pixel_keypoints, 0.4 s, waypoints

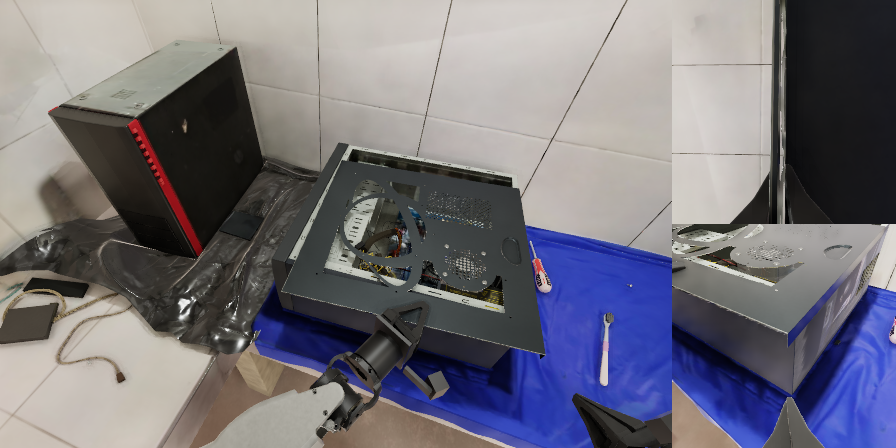R 350 256 473, -27 -43 86, 96 -21 20, 0. L 151 149 579, 73 -51 46, 1 67 74, 5. Base. Head 14 46. Camera 724, 0 -68 -73

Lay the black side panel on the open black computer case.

R830881516731766514742759514 L539701508580647537588619494 B500500500
